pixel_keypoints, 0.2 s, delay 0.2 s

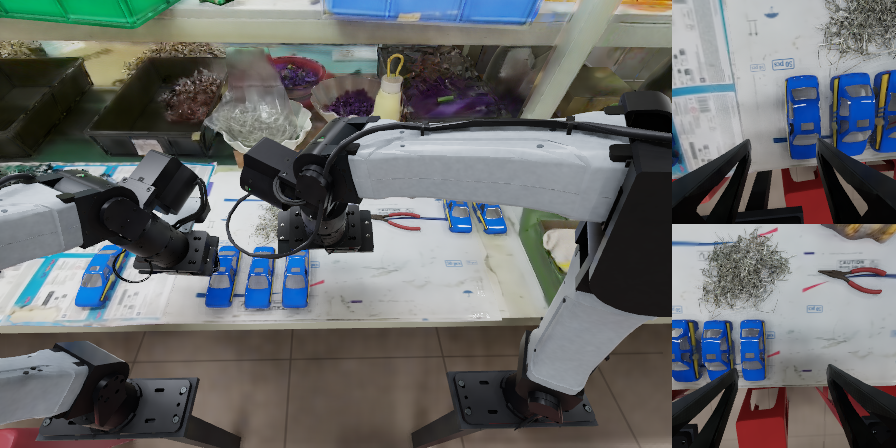R -17 31 529, -2 32 95, 100 -3 3, 96. L -251 72 556, 2 38 92, 100 3 -3, 69. Camera 552, 2 -63 -77

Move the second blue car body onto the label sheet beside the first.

R489492500454529500525526500 L345523497401551506348552496
